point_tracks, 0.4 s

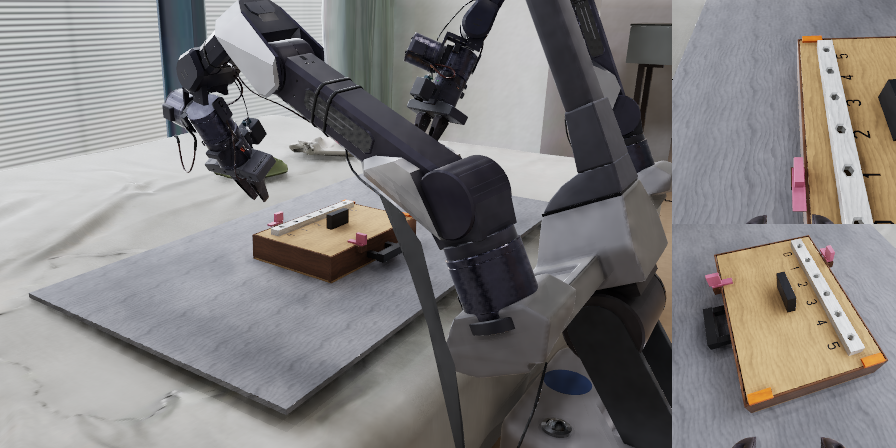R 158 -142 1224, -41 91 1, -56 -26 79, 31. L -132 -53 1117, 34 62 71, 80 20 -56, 21. Camera 436, 0 -95 -32
0: (446.3, 90.1, 1.223)
1: (429.1, 150.7, 1.204)
2: (411.2, 146.1, 1.244)
10: (227.1, 143.8, 1.033)
11: (268.2, 195.3, 1.106)
12: (250.5, 191.1, 1.129)

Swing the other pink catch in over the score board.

0: (446.3, 90.1, 1.223)
1: (429.2, 150.7, 1.204)
2: (411.1, 146.1, 1.244)
10: (244.8, 164.0, 1.069)
11: (283.6, 212.3, 1.143)
12: (265.8, 207.9, 1.166)
